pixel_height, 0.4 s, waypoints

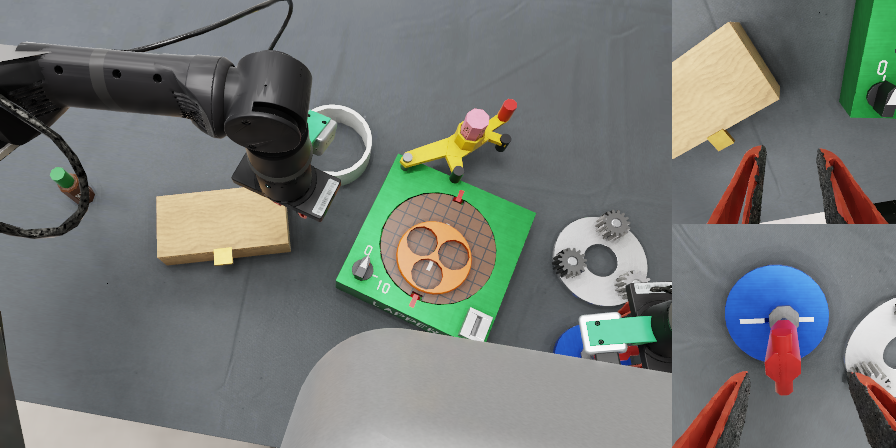R 361 662 70, 2 100 -1, -4 1 100, 56. L -56 609 223, 1 100 -1, 90 -1 -44, 27. Camera 787, 0 95 32, 100 0 0

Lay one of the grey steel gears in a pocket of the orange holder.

R593257091501508502502 L290208178500500500501
